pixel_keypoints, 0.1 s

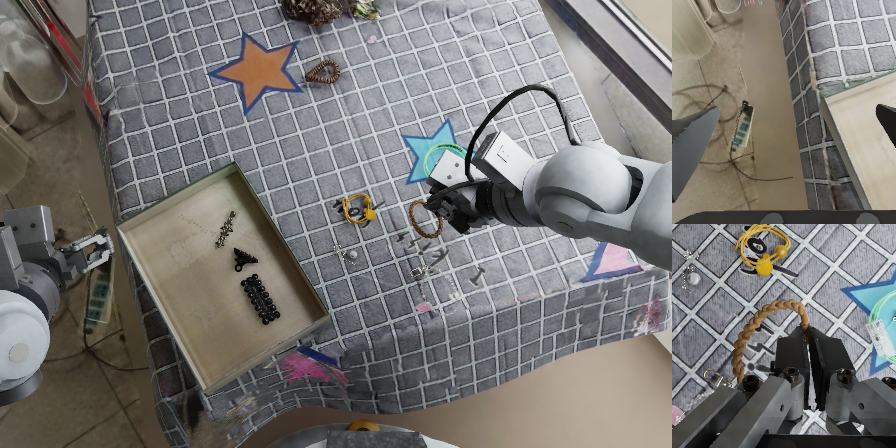R 139 -28 952, -42 3 91, 54 -80 28, 6. L -366 16 879, -13 -34 93, 98 -19 7, 98. Camera 966, 0 -34 -94

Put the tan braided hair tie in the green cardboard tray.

R594501485545512487552496486 L209570500280504500190529500
